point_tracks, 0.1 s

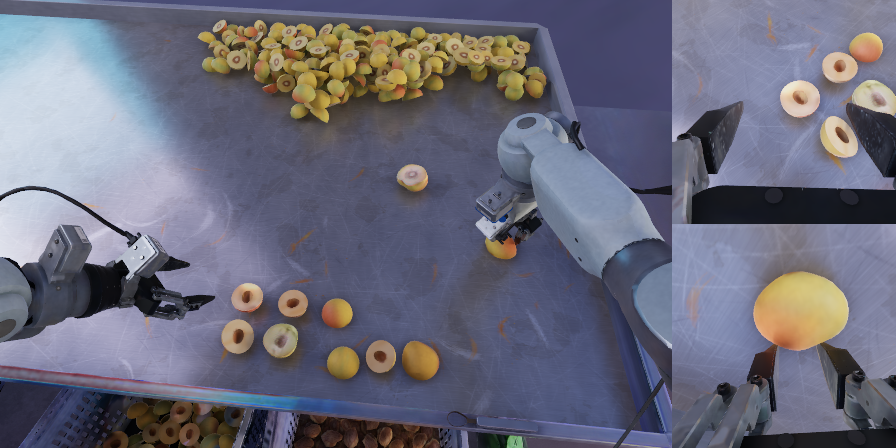R 354 26 929, 23 46 86, -57 -65 50, 31. L -219 91 730, 55 4 84, 65 61 -45, 77. Camera 772, 0 -61 -80
0: (517.9, 208.1, 0.826)
1: (520.8, 245.5, 0.917)
2: (501.5, 228.7, 0.942)
10: (128.4, 286.8, 0.630)
11: (214.5, 302.5, 0.708)
12: (183.1, 261.4, 0.752)

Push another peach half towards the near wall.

0: (498.0, 217.6, 0.807)
1: (499.7, 257.4, 0.897)
2: (480.8, 240.1, 0.922)
10: (77.8, 291.1, 0.613)
11: (177.2, 314.3, 0.675)
12: (146.9, 257.4, 0.736)
